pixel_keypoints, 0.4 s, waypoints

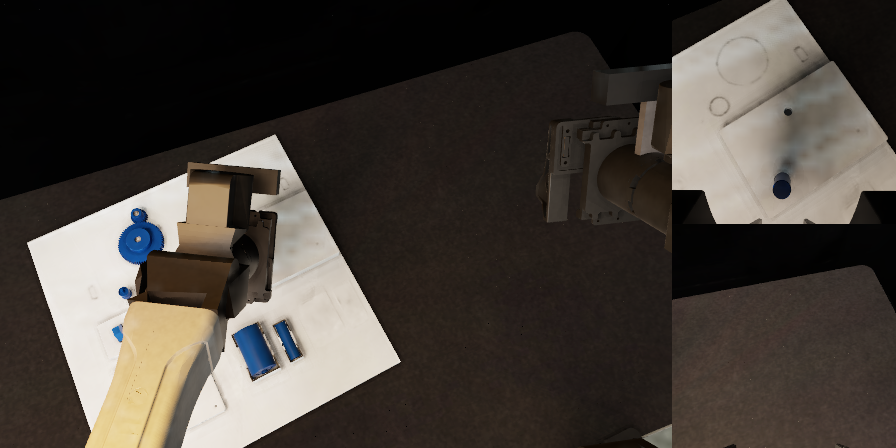R 263 -38 619, -10 -36 93, 99 -11 6, 73. L -112 69 697, 3 -11 99, 100 9 -2, 31. Camera 756, 1 -37 -93

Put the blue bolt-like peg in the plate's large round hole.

R802510500697456500778442500 L393592544435567537393561537
